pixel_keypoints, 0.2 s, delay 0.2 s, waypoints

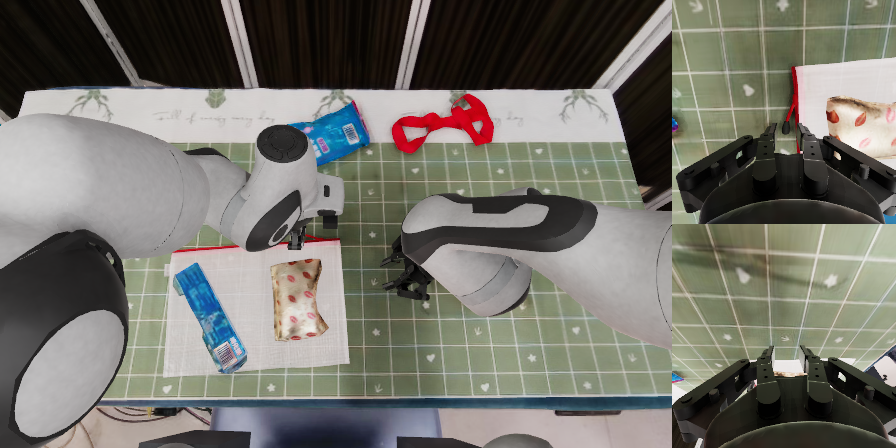R 104 95 821, -52 35 78, 6 93 -37, 34. L -76 16 886, -1 38 92, -2 92 -38, 27. Camera 851, 1 -37 -93

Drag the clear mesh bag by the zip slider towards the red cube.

R598547500553554501556598498 L460475505464524506465497503
